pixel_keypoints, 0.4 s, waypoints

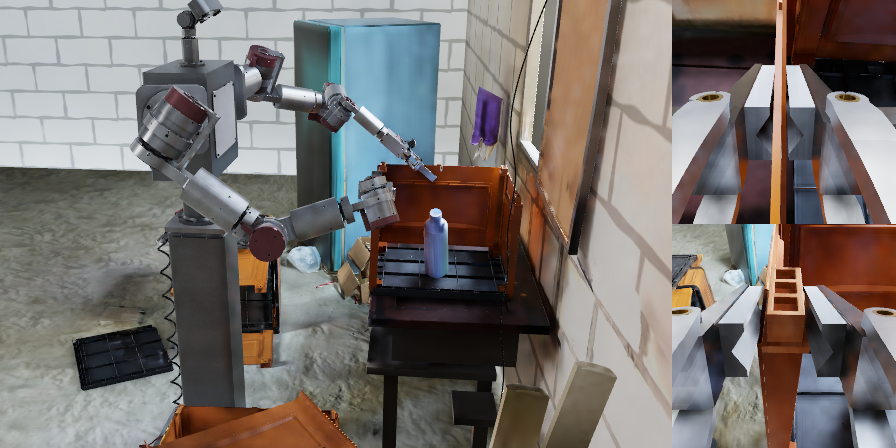R 113 -78 1861, 9 3 100, 99 4 -9, 23. L 302 -154 2179, 76 64 11, -10 28 -95, 6. Camera 851, 0 -94 -34

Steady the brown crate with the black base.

R540452500537457499545458501 L566390500594428505594426501
